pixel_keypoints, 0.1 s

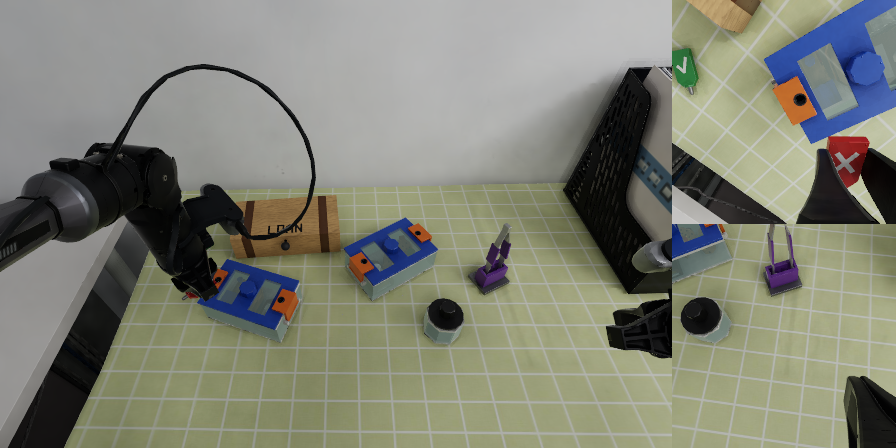R 333 109 431, -4 14 99, 99 -10 5, 0. L -196 83 545, 1 61 79, 65 60 -47, 23. Camera 567, -3 -67 -74

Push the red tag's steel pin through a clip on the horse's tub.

R884667500 L358493496399565517388544506
